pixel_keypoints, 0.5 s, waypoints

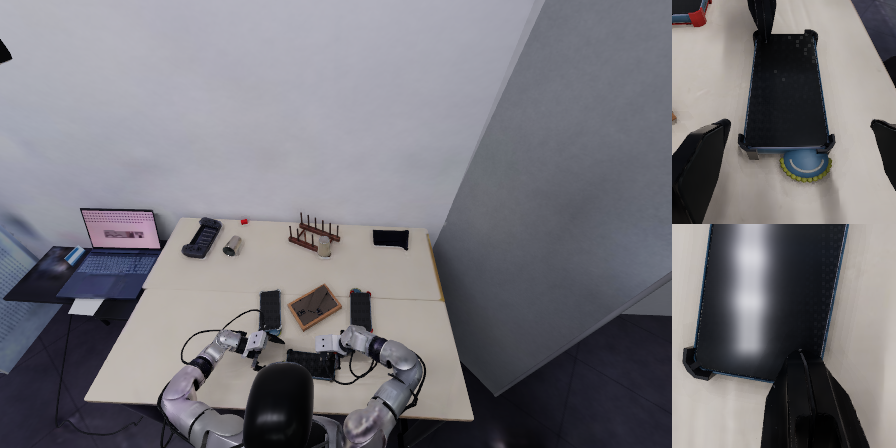R -16 446 974, -43 66 61, -8 -70 71, 0. L -183 419 926, 88 40 27, -10 70 -71, 82. Camera 1036, 2 -70 -71

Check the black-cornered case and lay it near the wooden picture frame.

R516674467494714439494679482 L423682502454728506461674512
